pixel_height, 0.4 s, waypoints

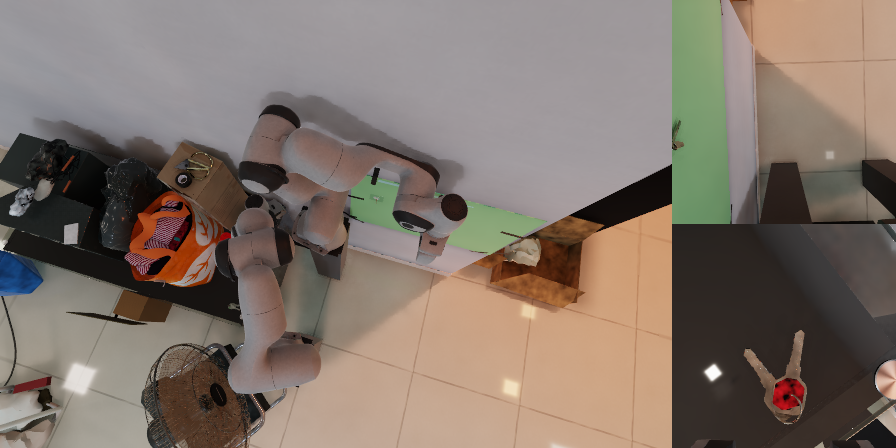R -321 1504 460, -1 100 -2, 81 2 59, 38. L 279 1066 287, -1 100 1, -29 1 -96, 78. Camera 1561, 0 96 29, 100 0 0

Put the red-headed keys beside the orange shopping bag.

R267224054502513498500
